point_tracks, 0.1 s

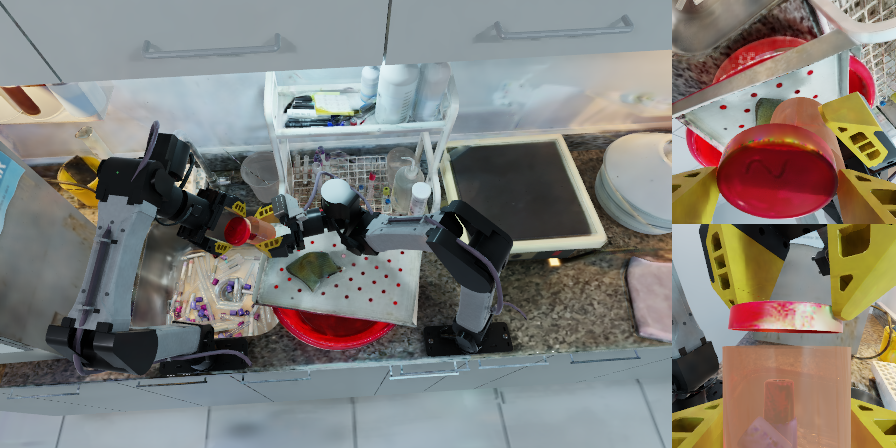R -159 20 828, -97 21 -9, -23 -89 39, 50. L -204 10 784, 52 33 79, 38 -92 13, 58. Camera 967, -2 -48 -88
0: (315.8, 221.5, 0.839)
1: (262.0, 249.0, 0.814)
2: (256.8, 218.7, 0.842)
10: (182.2, 207.1, 0.689)
11: (240.6, 211.1, 0.789)
12: (224.2, 247.3, 0.779)

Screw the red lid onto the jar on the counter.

0: (315.8, 221.5, 0.839)
1: (261.2, 244.4, 0.818)
2: (257.6, 223.0, 0.838)
10: (185.7, 205.0, 0.679)
11: (243.4, 210.2, 0.777)
12: (232.4, 239.5, 0.770)
